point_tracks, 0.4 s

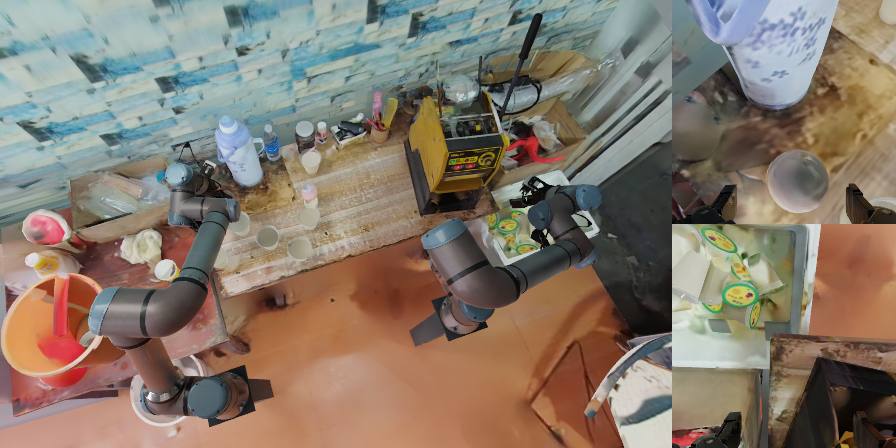R 677 -96 1427, -17 -7 98, -93 33 -14, 88. L -452 -115 1513, 13 13 98, 89 43 -17, 88. Camera 1511, 0 -38 -93
0: (543.9, 197.9, 1.309)
1: (533.9, 193.2, 1.434)
2: (508.3, 202.6, 1.419)
10: (205.5, 187.5, 1.395)
11: (231.3, 200.2, 1.504)
12: (208.0, 188.7, 1.522)

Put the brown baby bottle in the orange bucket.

10: (212.8, 191.8, 1.452)
11: (237.1, 203.8, 1.561)
12: (214.7, 192.7, 1.580)
